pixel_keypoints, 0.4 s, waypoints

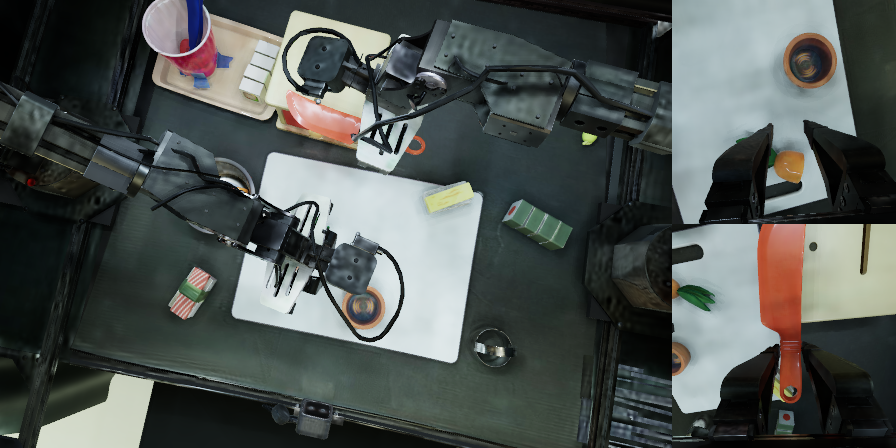R 55 -125 573, -16 5 99, 35 -93 10, 20. L -17 63 625, 39 32 86, -35 92 -19, 30. Camera 704, 0 -12 -99

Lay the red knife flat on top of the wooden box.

R539218501511295501515275497 L479553498516610489521565496
